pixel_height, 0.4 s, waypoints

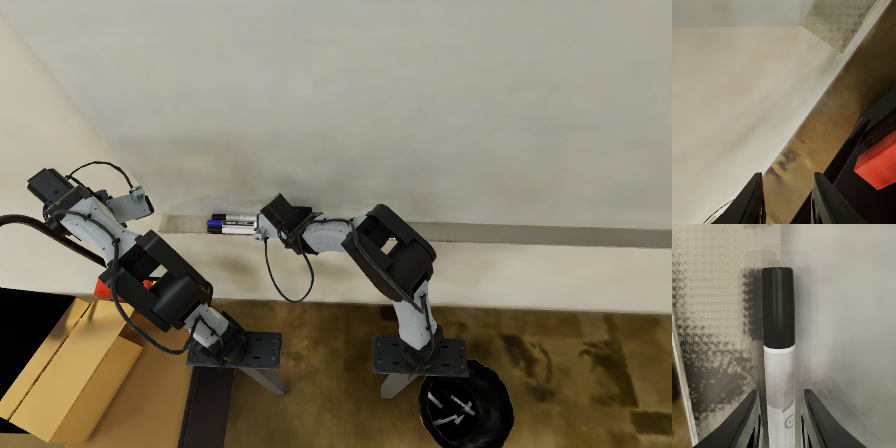R -113 937 503, -13 77 62, 3 -62 78, 24. L -515 807 445, -24 86 46, 39 52 -76, 28. Camera 965, -1 88 47, 100 1 0

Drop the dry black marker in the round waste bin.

R298221016499500500499 L112218158500500500499
